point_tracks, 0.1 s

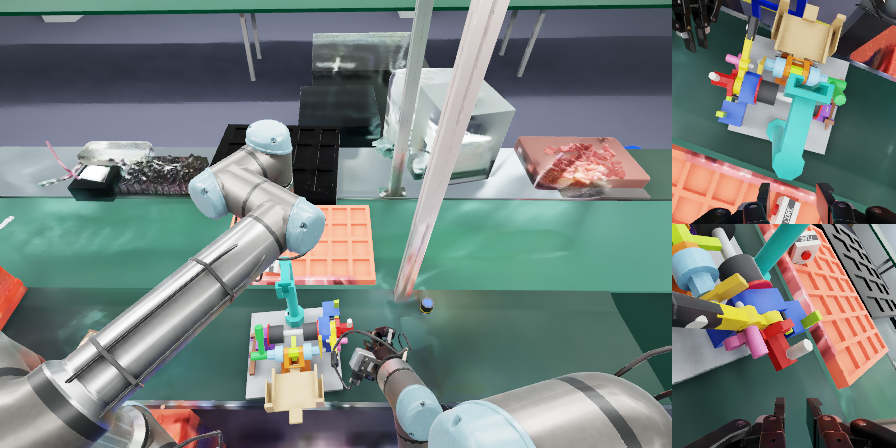R 86 294 914, -19 -12 97, 40 -91 -3, 21. L -130 56 842, -5 67 74, -94 23 -27, 42. Camera 974, 0 -68 -73
0: (385.4, 362.5, 0.797)
1: (366.6, 346.6, 0.914)
2: (373.2, 332.0, 0.913)
10: (276.9, 212.5, 0.753)
11: (267.5, 251.2, 0.834)
12: (293.2, 244.8, 0.851)

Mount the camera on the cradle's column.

0: (392.9, 357.5, 0.800)
1: (367.3, 349.2, 0.915)
2: (386.1, 325.8, 0.920)
10: (281.8, 208.9, 0.769)
11: (268.6, 247.5, 0.846)
12: (292.7, 240.2, 0.870)
